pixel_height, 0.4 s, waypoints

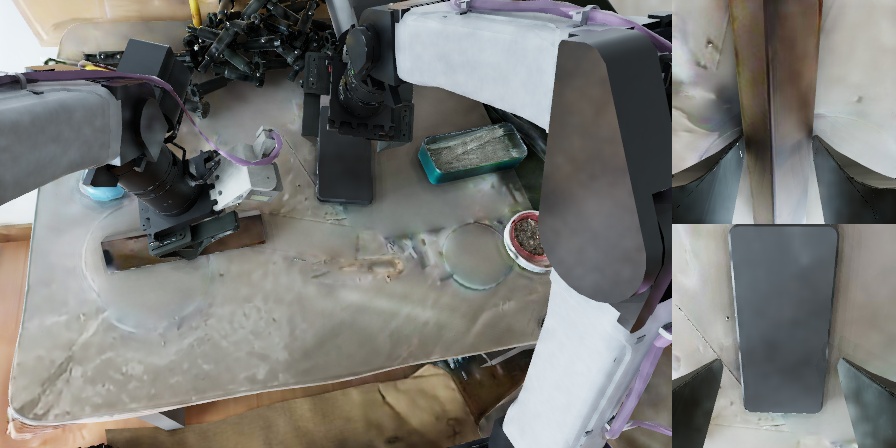R 78 514 409, -2 90 44, 100 3 0, 87. L -119 546 267, 35 93 9, 26 -1 -97, 50. Camera 563, 10 88 47, 99 -12 0

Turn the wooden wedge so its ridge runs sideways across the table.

R347142041500501499500 L195228017501503495488
